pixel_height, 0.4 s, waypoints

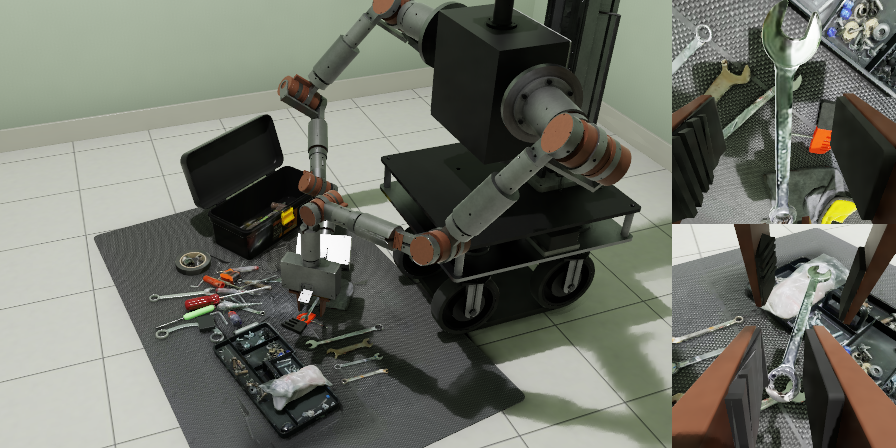R -42 1217 1484, -8 50 -86, -100 -1 9, 16. L -62 1229 1420, -1 100 0, -94 0 35, 49. Camera 1381, 0 56 83, 100 0 0

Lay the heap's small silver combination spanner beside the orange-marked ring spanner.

R320288164500500500484 L312307152500500500451
